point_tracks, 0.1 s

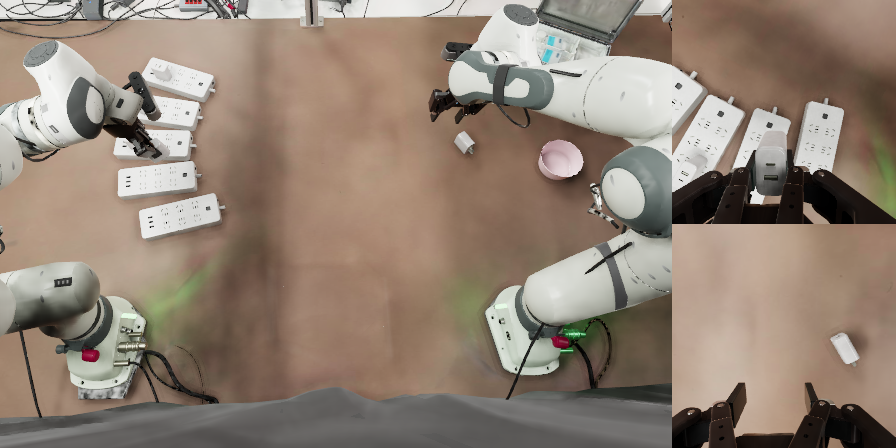R 284 -275 1184, -19 35 92, 98 1 20, 63. L -449 -186 1127, 21 33 92, 47 79 -39, 29. Camera 1210, 1 -34 -94
0: (466.6, 89.0, 1.074)
1: (430.6, 116.9, 1.176)
2: (460.4, 118.7, 1.192)
10: (122.3, 122.7, 1.016)
11: (156.8, 155.9, 1.117)
12: (150.5, 141.4, 1.136)

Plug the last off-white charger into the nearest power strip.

0: (475.3, 91.0, 1.086)
1: (441.0, 120.9, 1.188)
2: (470.2, 117.9, 1.205)
10: (111.8, 126.6, 1.024)
11: (142.2, 155.2, 1.133)
12: (140.2, 148.8, 1.140)
